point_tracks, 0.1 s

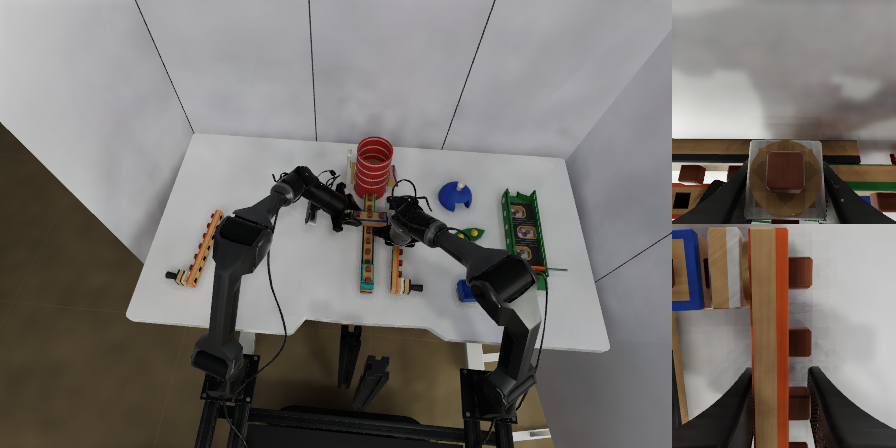R 168 44 1084, 4 26 96, 99 8 -7, 27. L 58 -18 1113, 69 40 60, 7 -87 49, 31. Camera 993, 1 -49 -87
0: (403.1, 229.4, 0.968)
1: (389.3, 239.7, 1.086)
2: (406.6, 241.2, 1.082)
10: (326.2, 198.6, 1.041)
11: (357.2, 209.7, 1.126)
12: (356.3, 225.5, 1.101)

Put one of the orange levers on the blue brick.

0: (398.3, 229.8, 0.969)
1: (388.8, 240.0, 1.086)
2: (396.2, 240.6, 1.085)
10: (330.2, 199.5, 1.041)
11: (360.8, 215.1, 1.117)
12: (360.5, 221.3, 1.108)
